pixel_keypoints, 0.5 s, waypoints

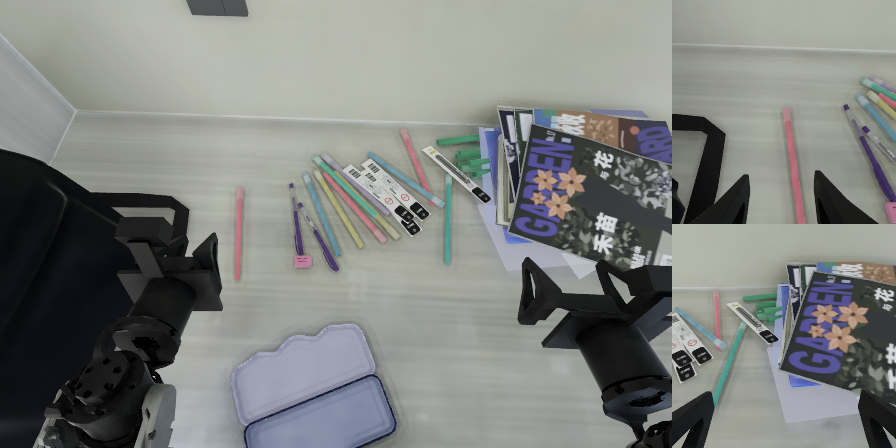R 287 56 416, 4 -68 73, 100 4 -1, 89. L -188 25 457, 1 -61 79, 100 0 -2, 39. Camera 550, -1 -41 -91

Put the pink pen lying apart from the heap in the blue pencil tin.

L374531711410486706381489700
